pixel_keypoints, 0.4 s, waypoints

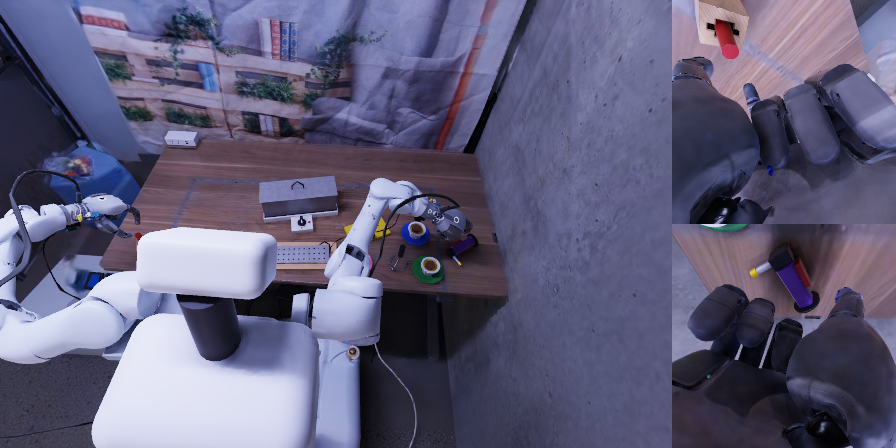R 408 14 1211, 20 35 92, -79 -50 36, 60, tips -58 -129 242, -52 -199 241, -19 -135 144, 4 -133 147, 21 -137 140. L -679 15 1157, -8 56 82, 17 -81 57, 39, tips -83 142 217, -83 191 217, -35 142 114, -14 142 109, 7 145 107. Camera 1100, 0 -60 -80

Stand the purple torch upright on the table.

R626494516633527508615499517i500500500 L282474500303494502292520498t500500500i500499500m500500500r500500500
